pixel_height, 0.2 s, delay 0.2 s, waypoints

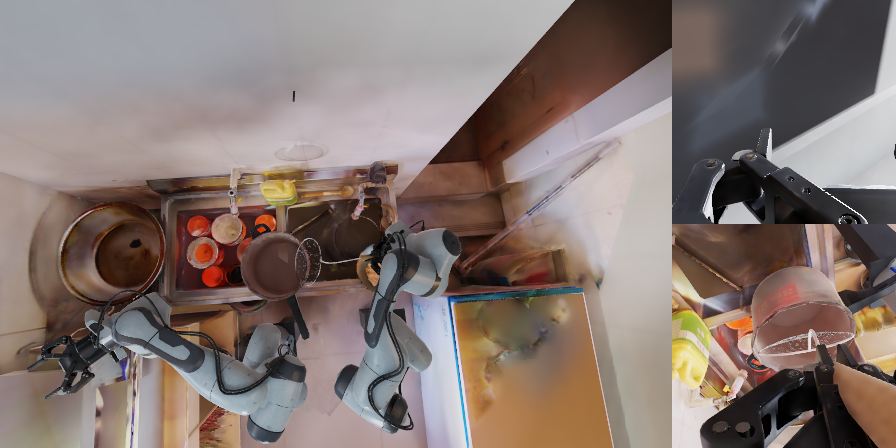R 142 1062 63, -49 87 -7, -17 -17 -97, 11. L -752 894 -274, -74 -29 -60, 64 -7 -76, 87. Camera 1568, 3 99 17, 100 -3 0

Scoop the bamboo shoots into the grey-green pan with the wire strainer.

R346260510503502503489 L037384674501501500501
